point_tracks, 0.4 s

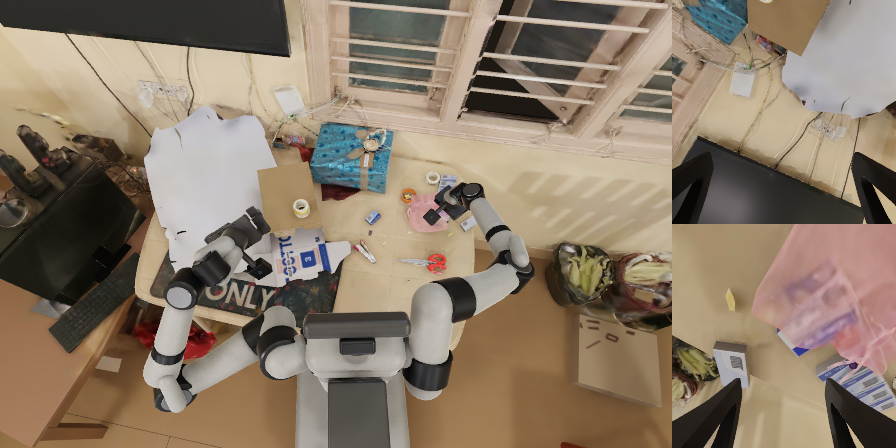R 399 -45 1347, 19 35 92, -59 -70 39, 53. L -219 -2 911, -1 -39 92, -83 51 20, 89. Camera 1267, -2 -47 -88
0: (452.9, 197.0, 1.237)
1: (457.6, 218.5, 1.332)
2: (442.7, 204.1, 1.361)
10: (231.5, 245.5, 0.801)
11: (225.7, 235.1, 0.923)
12: (261.9, 211.3, 0.900)

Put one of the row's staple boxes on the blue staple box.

0: (468.3, 200.3, 1.240)
1: (472.9, 220.9, 1.336)
2: (458.1, 206.1, 1.365)
